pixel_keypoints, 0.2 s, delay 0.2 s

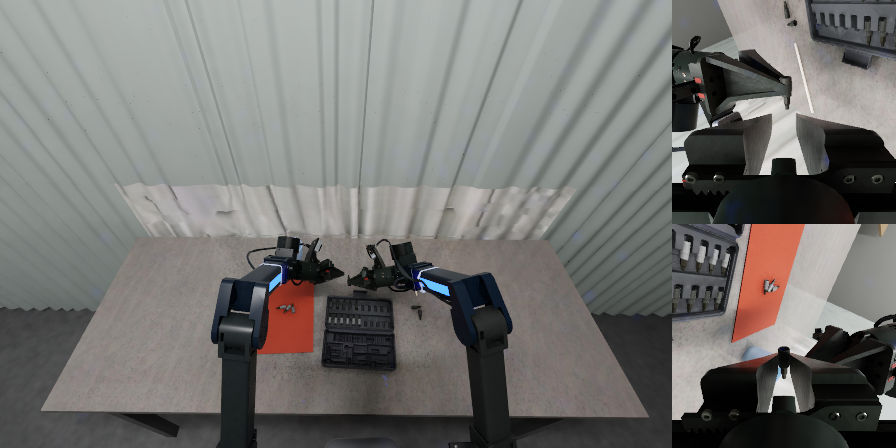R 49 180 965, -87 22 44, -49 -32 -81, 11. L 9 155 957, 86 17 48, -51 34 79, 22. Camera 1016, 0 -67 -74

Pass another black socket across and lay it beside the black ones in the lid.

R552578498517587494513586503 L467570500499578504508572496
